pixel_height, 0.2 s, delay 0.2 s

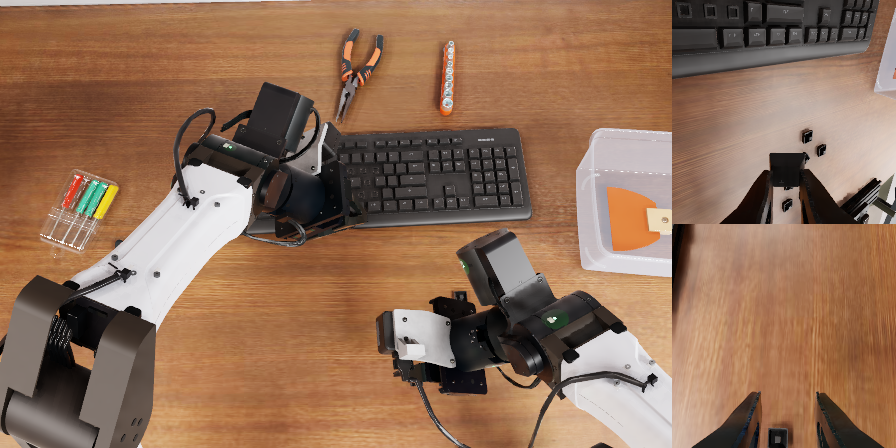R 86 792 137, -64 77 -5, -6 1 100, 27. L 30 772 308, 64 77 6, 76 -64 6, 15. Camera 897, 1 93 36, 100 -1 0

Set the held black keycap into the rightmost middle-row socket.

R414362078511505456499 L362192096502501541497
